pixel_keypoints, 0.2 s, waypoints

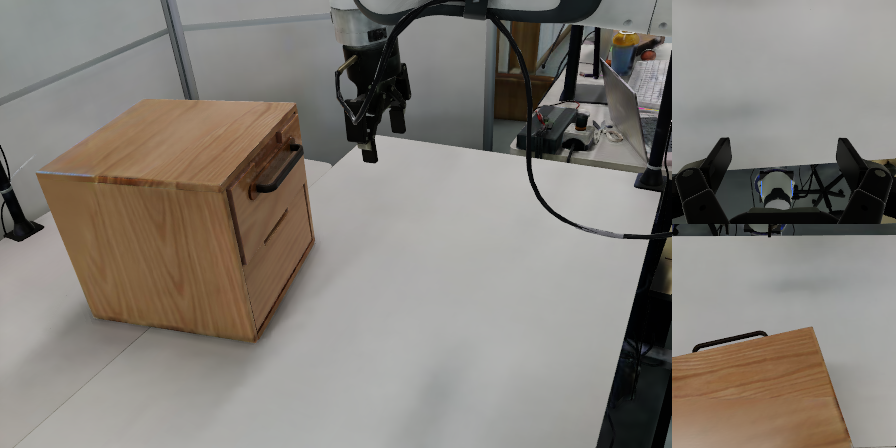R 74 -114 907, 18 81 56, 51 -56 65, 88. Camera 765, -9 -84 -53

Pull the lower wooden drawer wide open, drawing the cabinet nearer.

R550328582514446571560424565
